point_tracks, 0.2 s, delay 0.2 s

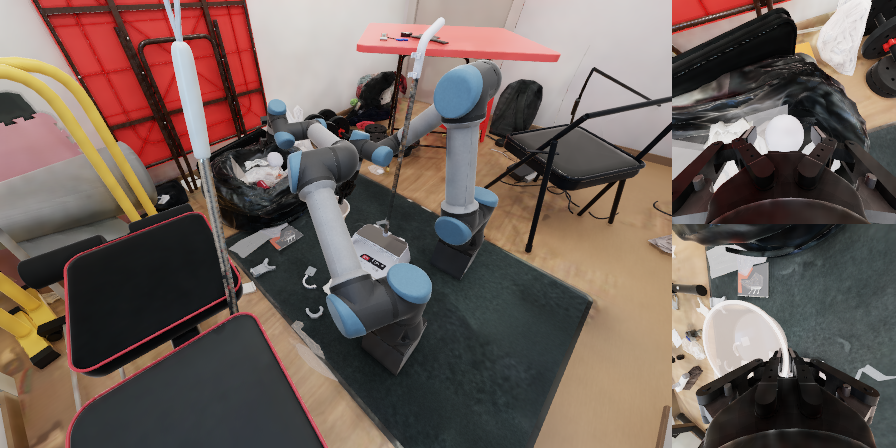R 26 -107 1222, -25 87 43, 62 -19 76, 8. L -315 -374 1370, -26 36 90, 89 -27 36, 85. Camera 943, 1 -74 -67
0: (349.0, 175.1, 1.171)
1: (339.9, 200.7, 1.211)
2: (343.7, 199.9, 1.233)
10: (274.9, 134.1, 1.262)
11: (283.5, 147.9, 1.389)
12: (263.3, 151.5, 1.350)

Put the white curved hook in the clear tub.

0: (349.0, 175.1, 1.171)
1: (340.4, 200.6, 1.214)
2: (343.1, 200.0, 1.229)
10: (275.9, 131.9, 1.226)
11: (284.1, 146.4, 1.352)
12: (264.4, 150.0, 1.315)
